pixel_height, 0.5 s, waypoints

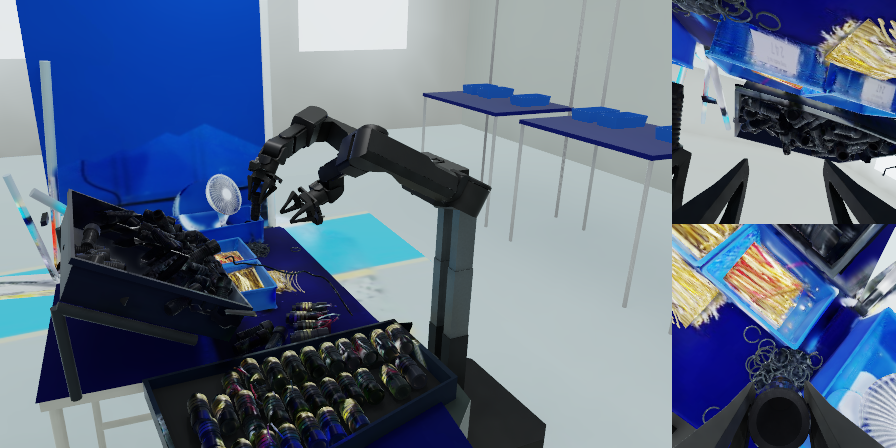R -258 582 1834, -37 84 -39, -88 -18 43, 37. L -149 616 1765, -80 41 -44, 56 25 -79, 57. Base. Camera 777, 0 34 94, 100 0 0

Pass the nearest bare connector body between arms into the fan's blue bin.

R252195190491505510495 L288215163500500500501 B500500499
